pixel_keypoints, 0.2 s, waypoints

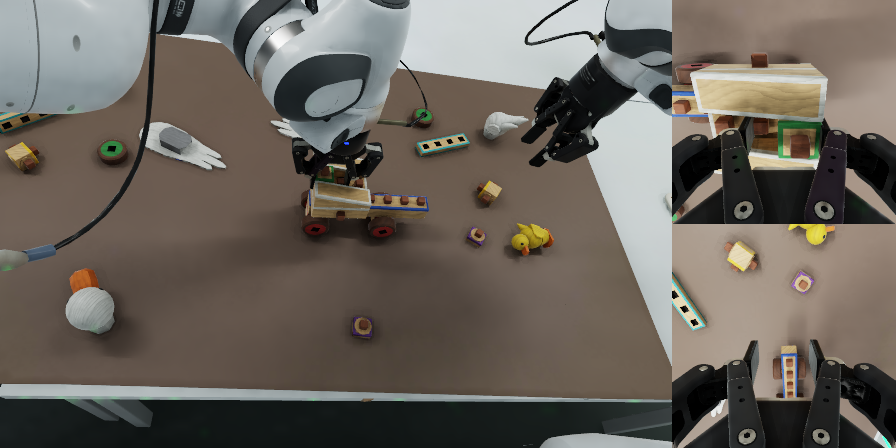R 322 -122 714, -34 51 79, 2 85 -53, 47. L -11 -71 741, -17 50 85, -98 -3 -17, 55. Camera 714, 16 -52 -84

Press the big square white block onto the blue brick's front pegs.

R755308500 L505372509482441513502442503
